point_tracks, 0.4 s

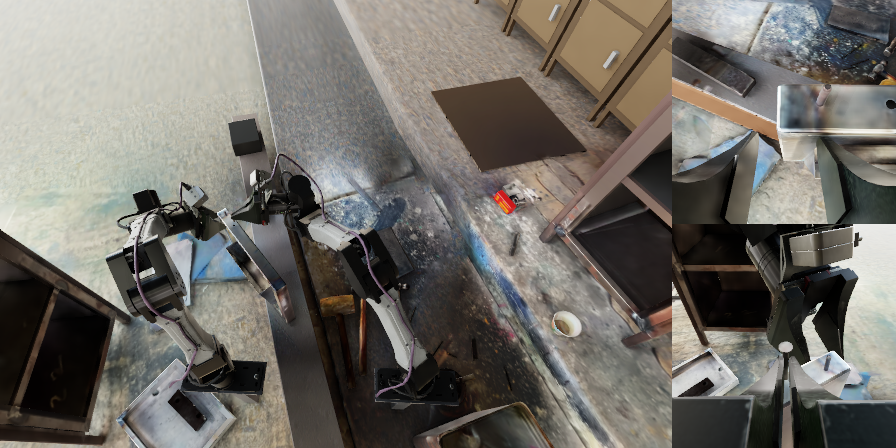R -273 -26 941, -98 7 -17, -15 -82 55, 4. L -352 -12 1033, 72 -29 64, 64 64 -43, 47. Camera 1362, 0 -56 -83
0: (280.4, 211.8, 0.961)
1: (235.9, 218.3, 0.934)
2: (236.0, 211.1, 0.947)
10: (178.3, 232.0, 0.957)
11: (224.2, 227.2, 1.019)
12: (213.3, 213.0, 1.048)

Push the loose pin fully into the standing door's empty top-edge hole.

0: (278.2, 214.0, 0.974)
1: (234.4, 219.8, 0.952)
2: (234.6, 214.0, 0.963)
10: (182.3, 233.8, 0.967)
11: (227.3, 228.9, 1.031)
12: (216.5, 215.3, 1.059)
